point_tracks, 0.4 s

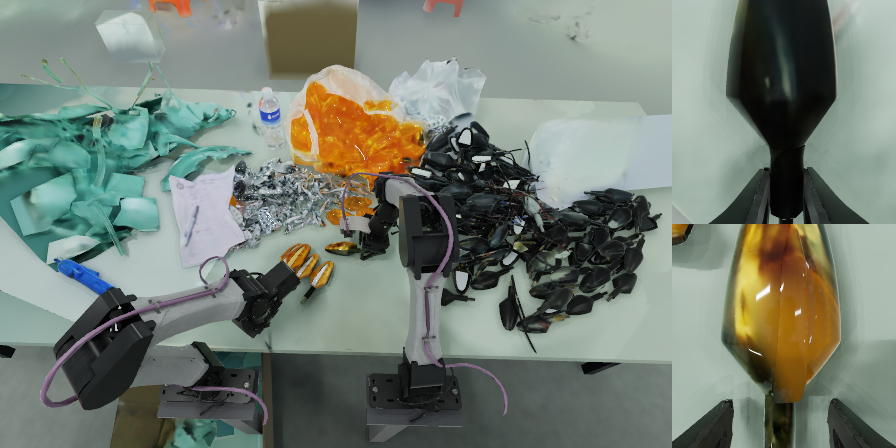R 78 72 1027, -36 66 66, 0 -71 70, 48. L -187 225 893, -14 36 92, 59 -72 37, 16. Camera 901, 2 -57 -82
0: (382.6, 221.2, 0.947)
1: (364.3, 258.8, 1.003)
2: (362.9, 240.5, 1.050)
10: (256.6, 309.0, 0.782)
11: (264.5, 309.9, 0.900)
12: (254.6, 321.9, 0.887)

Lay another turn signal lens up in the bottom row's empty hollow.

0: (382.7, 221.3, 0.947)
1: (364.3, 258.7, 1.003)
2: (362.9, 240.5, 1.050)
10: (257.9, 308.1, 0.784)
11: (267.9, 304.9, 0.905)
12: (254.6, 321.4, 0.888)
